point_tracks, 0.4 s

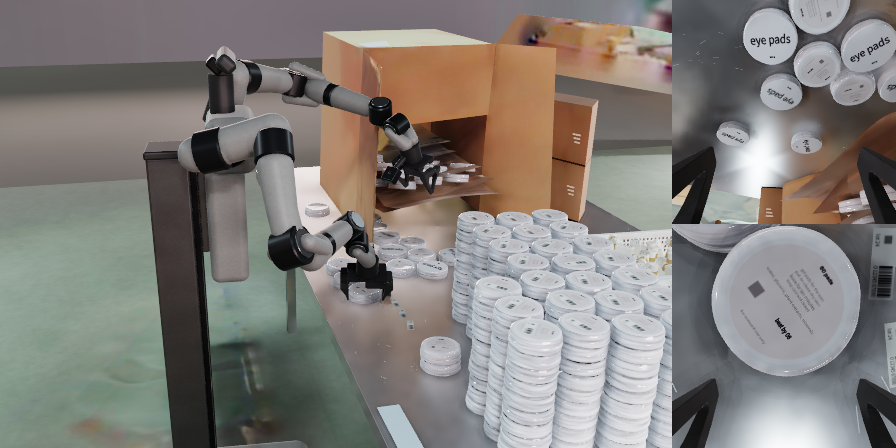R 78 191 1938, -2 75 66, 100 2 0, 89. L 230 -105 2037, 26 81 53, -69 -24 69, 89. Camera 876, 0 -94 -34
0: (367.5, 263.3, 1.859)
1: (345.0, 295.4, 1.938)
2: (386.0, 296.1, 1.938)
10: (409.7, 149.5, 1.973)
11: (403.7, 182.7, 2.074)
12: (433.7, 190.6, 1.999)

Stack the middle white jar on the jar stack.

0: (367.2, 264.3, 1.888)
1: (344.9, 295.3, 1.969)
2: (385.6, 295.7, 1.970)
10: (409.7, 149.5, 1.973)
11: (403.6, 182.6, 2.075)
12: (433.8, 190.6, 1.999)
